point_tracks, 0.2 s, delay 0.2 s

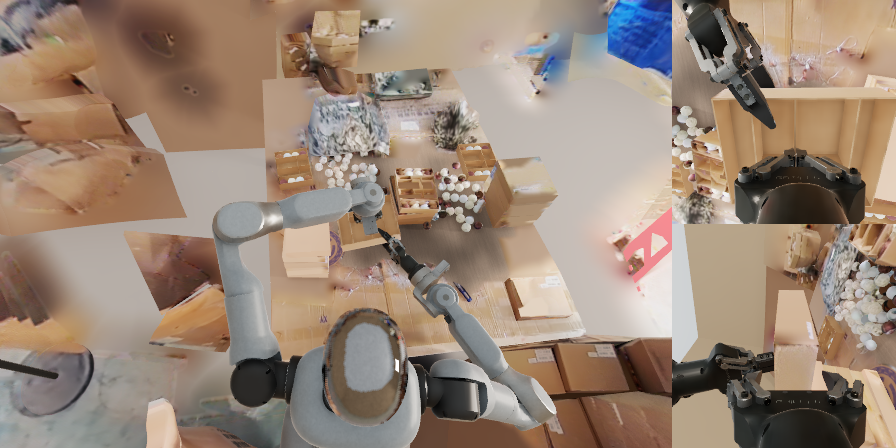R 152 38 1250, -58 -65 49, 20 47 86, 82. L 117 -8 1277, 14 21 97, -97 21 10, 2. Camera 1422, 0 -51 -86
0: (404.1, 259.3, 1.190)
1: (379.0, 228.2, 1.206)
2: (381.8, 241.5, 1.293)
10: (367.5, 213.6, 1.161)
11: (366.4, 222.3, 1.278)
12: (372.5, 221.0, 1.276)

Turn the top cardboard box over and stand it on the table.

0: (407.5, 259.8, 1.188)
1: (382.1, 228.3, 1.202)
2: (385.1, 242.4, 1.294)
10: (367.4, 213.6, 1.161)
11: (366.6, 222.2, 1.278)
12: (372.2, 221.0, 1.276)
